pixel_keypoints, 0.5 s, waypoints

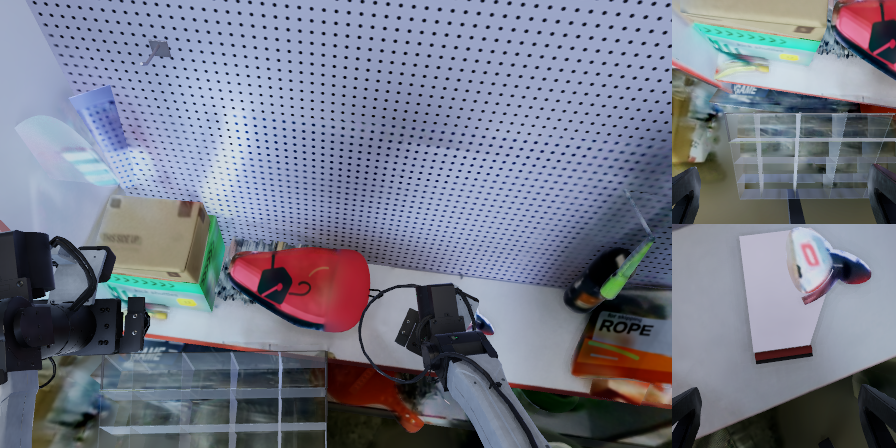R 195 221 827, 20 17 97, 88 40 -25, 98. L -318 138 606, -4 16 99, 100 -3 4, 98. Camera 886, 4 -60 -80

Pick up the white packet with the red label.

R596684534573651529626697525
